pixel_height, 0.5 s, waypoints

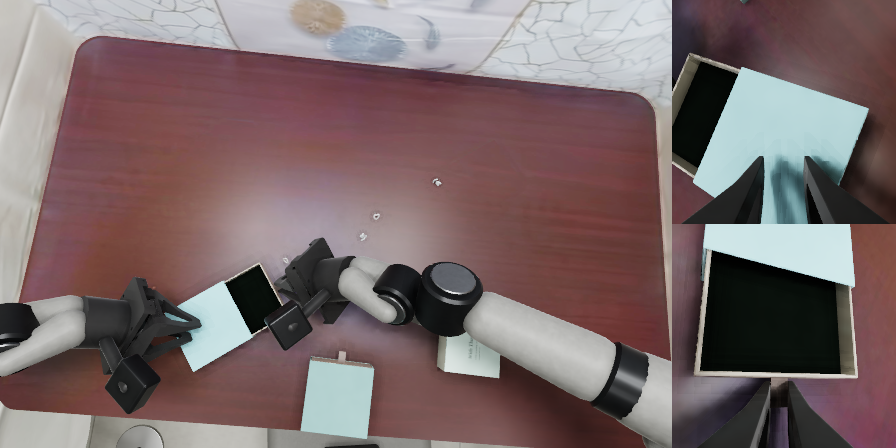R -54 568 9, -72 70 -5, -45 -41 79, 10. L -180 537 -53, 65 74 -14, -55 34 -76, 23. Camera 590, 4 98 18, 100 -4 0

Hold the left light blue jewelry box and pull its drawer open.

R289282022500501499496 L189329051498499501501
